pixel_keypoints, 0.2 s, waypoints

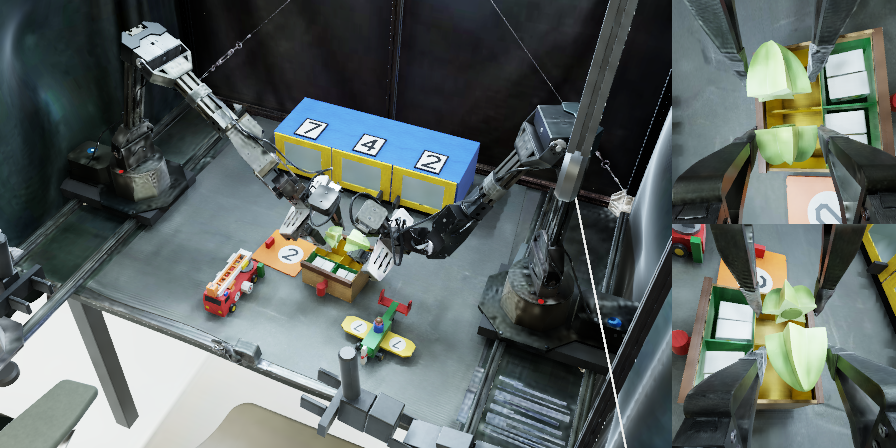R 44 41 1404, -64 -2 77, 49 -78 39, 45. L -4 27 1427, 60 63 49, -50 77 -38, 47. Camera 1076, 0 -73 -68

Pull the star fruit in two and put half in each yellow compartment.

R562538503519539509524527497 L462468504496529510501516498
